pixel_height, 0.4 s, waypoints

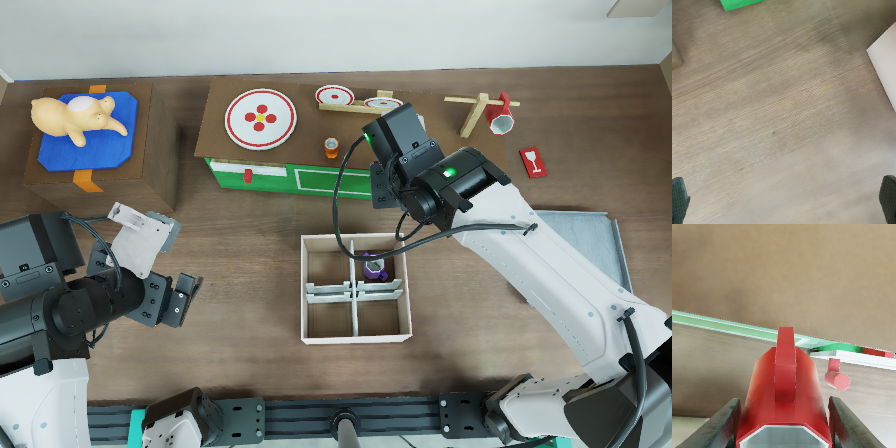R 103 590 299, 0 86 51, 100 -5 8, 38. L -239 562 138, 18 87 46, 93 0 -36, 92. Camera 791, 0 94 35, 100 0 0

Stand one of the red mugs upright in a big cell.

R372189230493504508494 L166272229500500500501
